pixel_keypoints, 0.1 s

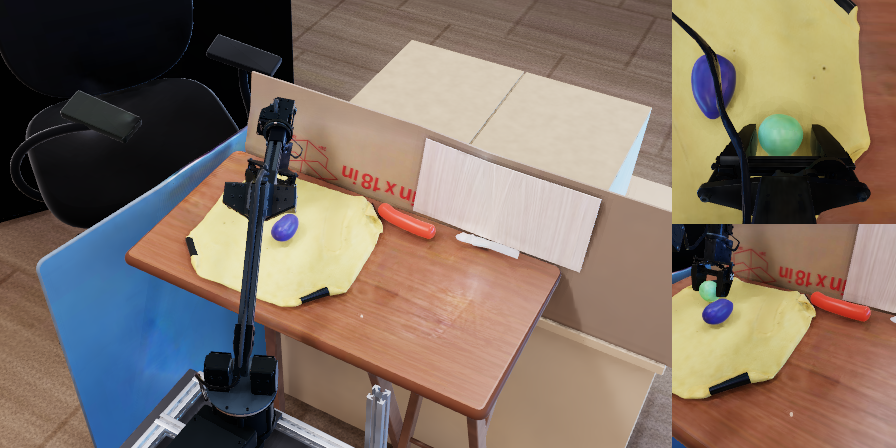R -122 -50 1495, -20 93 31, -89 -30 34, 51. Camera 987, 0 -75 -67

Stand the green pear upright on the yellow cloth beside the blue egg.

R445364503448470502417453501
